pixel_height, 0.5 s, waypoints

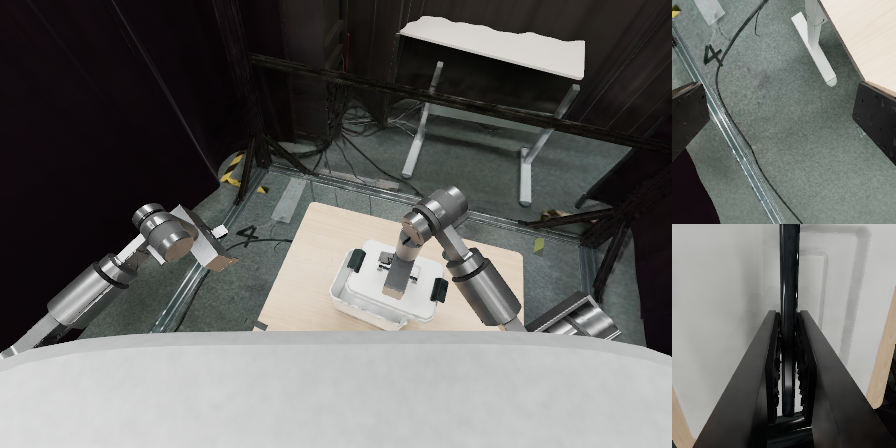R 159 762 359, 8 98 19, 38 -21 90, 7. L -319 787 447, 10 94 32, 66 17 -73, 83. Base. Camera 999, 0 83 56, 100 0 0

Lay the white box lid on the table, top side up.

R440280236500496501493 L256255242479560506498 B500500498
